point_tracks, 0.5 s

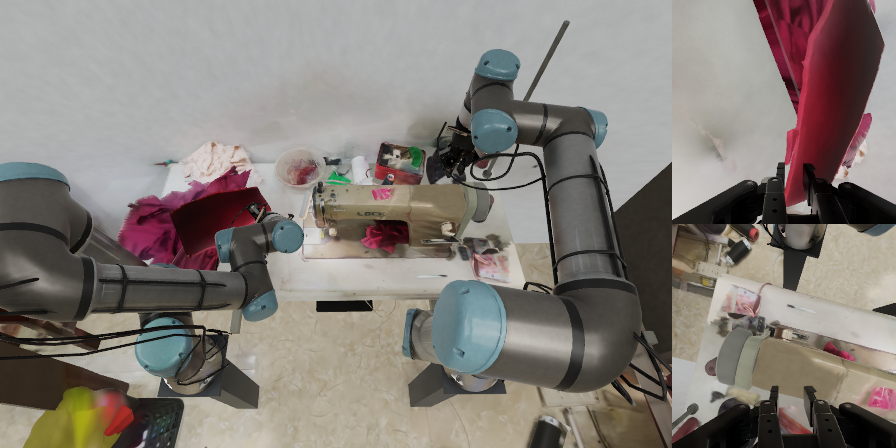R 305 -137 959, 0 52 86, -96 22 -14, 30. L -231 -16 1132, -40 -16 90, -56 -74 -37, 22. Camera 1072, 0 -52 -86
0: (468.6, 137.5, 0.857)
1: (463.2, 169.0, 0.963)
2: (445.4, 172.9, 0.956)
10: (269.3, 224.9, 1.023)
11: (255.5, 213.5, 1.124)
12: (264.2, 223.7, 1.140)

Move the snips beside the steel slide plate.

0: (468.5, 137.5, 0.857)
1: (463.3, 169.0, 0.963)
2: (445.4, 173.0, 0.956)
10: (268.6, 199.1, 1.080)
11: (282.6, 200.5, 1.199)
12: (291.3, 209.2, 1.186)
